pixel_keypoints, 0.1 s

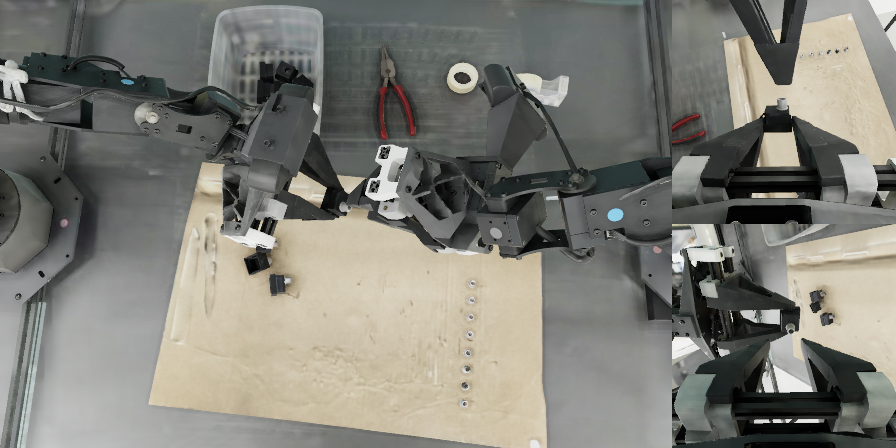R 34 -20 578, -71 -6 70, 64 36 68, 27. L -8 -25 623, 73 37 58, -29 93 -22, 25. Camera 788, -4 -24 -97

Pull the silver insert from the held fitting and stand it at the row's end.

R640476505519455503550483507 L401383491493471494498445485
